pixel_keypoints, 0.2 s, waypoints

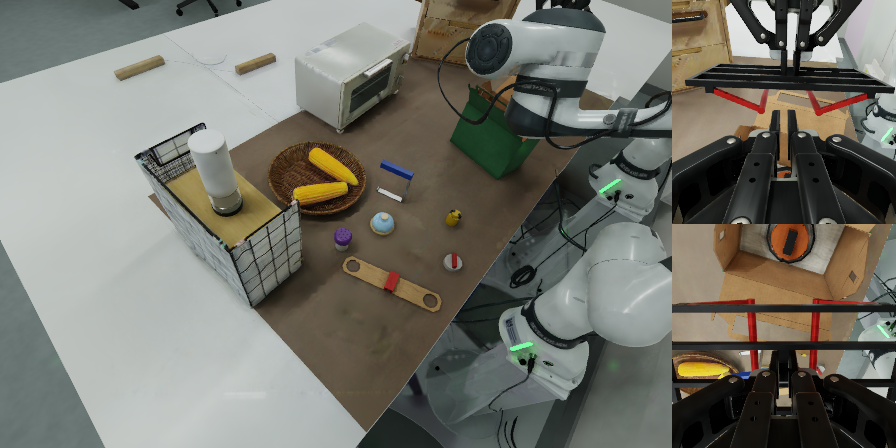R 499 -438 778, -29 75 60, 76 56 -32, 9. L 436 -392 730, 59 -37 71, 77 53 -36, 8. Camera 716, 6 -57 -82

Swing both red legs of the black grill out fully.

R736144502696226501705230504 L680245517696251515682242517
